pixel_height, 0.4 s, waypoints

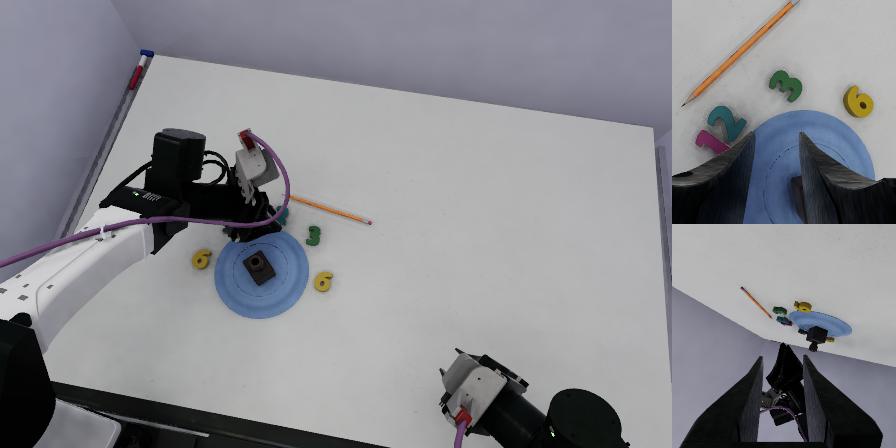R 162 615 35, -56 50 66, -60 30 -74, 32. L -104 684 277, 81 55 22, 38 -20 -90, 31. Camera 779, 0 93 36, 100 0 0

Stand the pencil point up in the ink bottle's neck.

R454368148494502497499 L310212075513550494499
